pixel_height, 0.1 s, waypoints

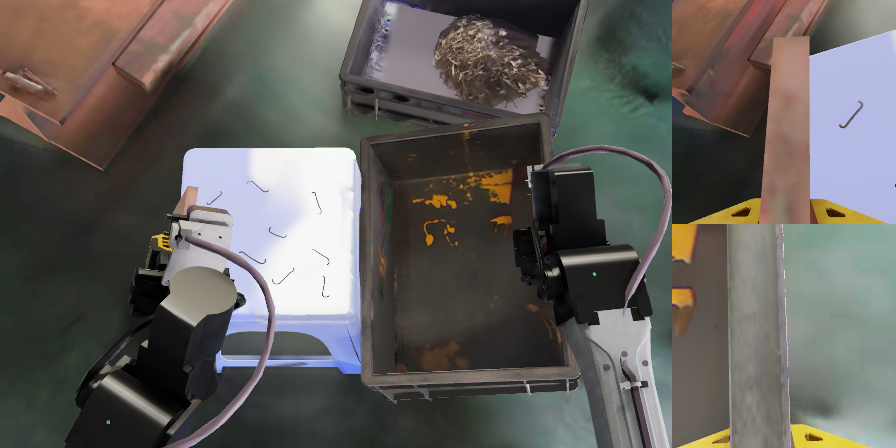R 246 878 286, 20 88 43, 97 -23 1, 13. L -186 770 254, -18 48 86, 92 38 -2, 14. Camera 1102, -2 94 34, 100 3 0

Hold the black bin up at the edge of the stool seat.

R547229248511501509487 L182242332500499503487
